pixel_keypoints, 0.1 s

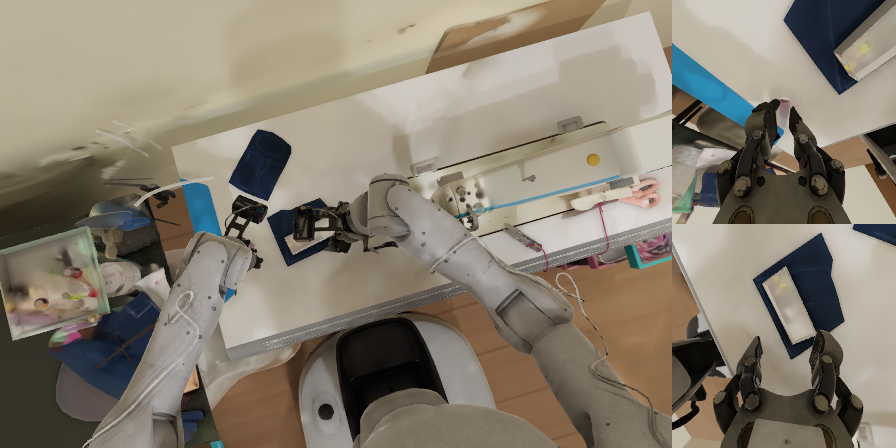R -16 21 1071, -46 22 86, 1 -97 26, 70. L -198 69 1083, 2 2 100, 93 36 -3, 11. Camera 1132, 0 -7 -100

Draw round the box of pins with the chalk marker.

R502491493488543502475481491 L400518517411540511402535511
